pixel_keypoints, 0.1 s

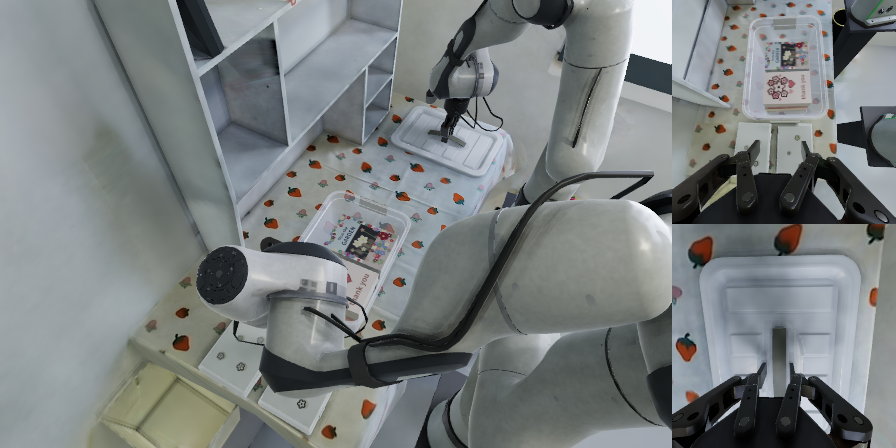R 384 -304 1433, 0 60 80, 53 -68 51, 40. L -82 171 806, 16 32 93, 89 37 -28, 69. Camera 989, 0 -60 -80

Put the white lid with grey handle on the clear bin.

R618326502607375504613363500 L440617500479647499438615501
